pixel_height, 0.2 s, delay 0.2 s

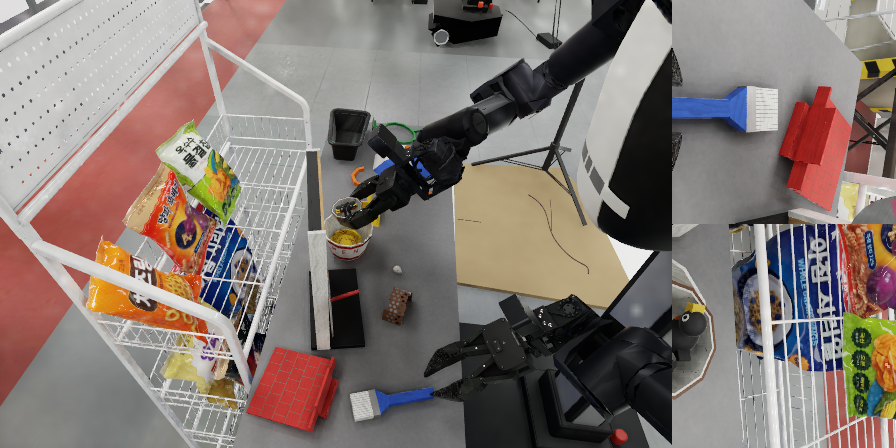R 15 661 683, -72 68 17, 23 -1 97, 70. L 163 717 315, -80 58 -15, -18 0 98, 35. Camera 763, -1 71 70, 100 1 0

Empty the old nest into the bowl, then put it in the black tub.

R345217100499501499459 L433383046500500500499
